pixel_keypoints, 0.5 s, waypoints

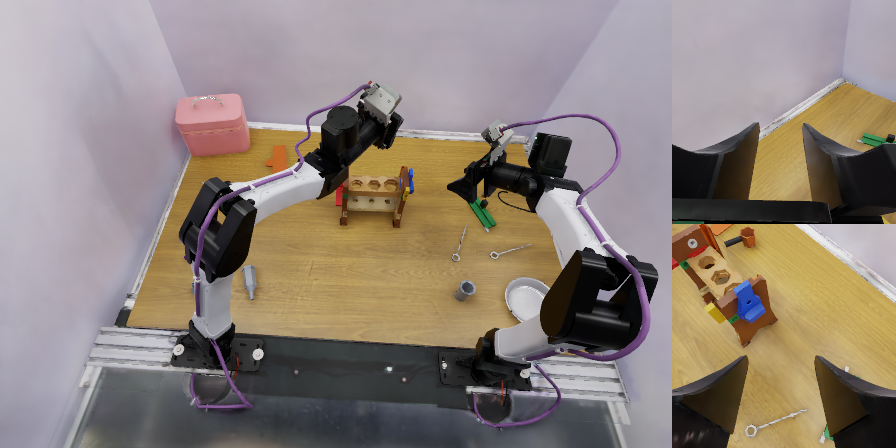R 299 -114 840, -67 -35 66, 70 -60 40, 69. L 129 -251 800, 67 -68 30, 74 64 -20, 44. Camera 843, 2 -54 -84

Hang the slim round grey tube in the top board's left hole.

R673451500612447498635414502 L474365544512361602498329581
